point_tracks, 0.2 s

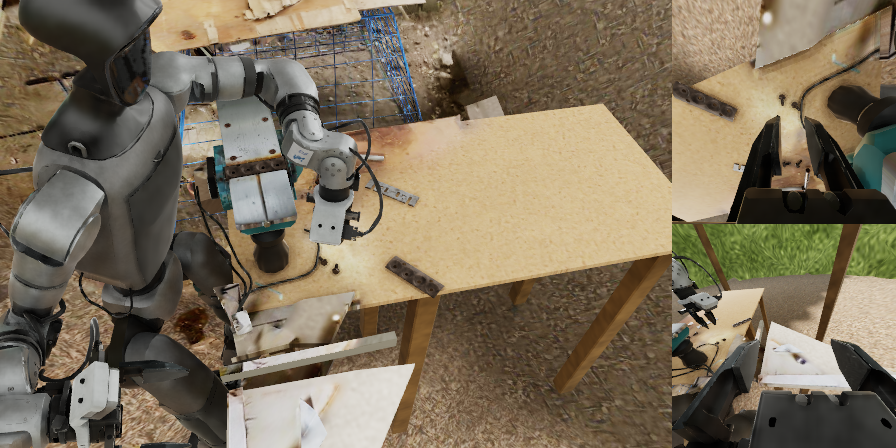R -178 209 637, 95 1 30, 18 79 -59, 80. L -9 24 951, -6 72 70, -99 -15 7, 24. Camera 849, -1 -64 -77
0: (63.5, 418.1, 0.600)
1: (178.9, 366.7, 0.666)
2: (180.4, 453.0, 0.607)
10: (334.7, 183.9, 0.867)
11: (317.9, 236.1, 0.952)
12: (343.6, 240.0, 0.949)

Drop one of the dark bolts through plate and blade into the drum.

0: (63.4, 418.0, 0.600)
1: (178.9, 366.6, 0.666)
2: (180.4, 452.9, 0.607)
10: (334.6, 223.2, 0.885)
11: (324.0, 255.6, 0.991)
12: (348.2, 258.7, 0.987)
